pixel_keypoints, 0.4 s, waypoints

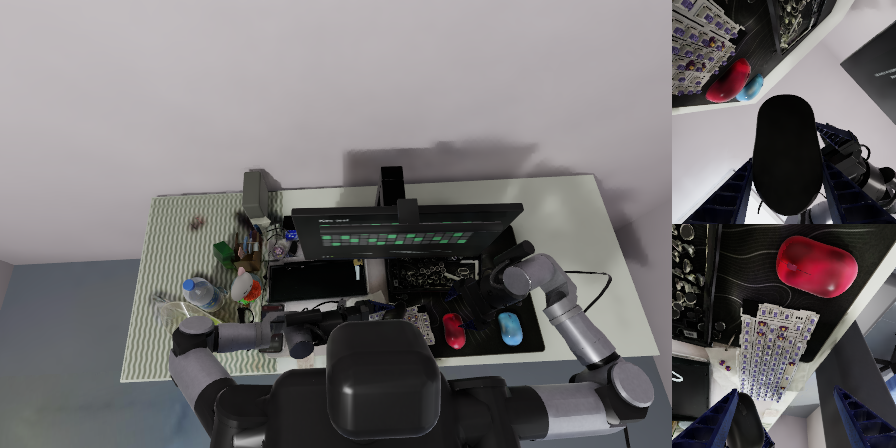R 340 252 1071, -31 47 82, 39 85 -34, 77. L 160 267 1093, 94 -11 34, 0 -95 -31, 53. Camera 1268, -2 -40 -92

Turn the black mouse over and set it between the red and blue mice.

R639609498606600502619654495 L528642502566625507567641487
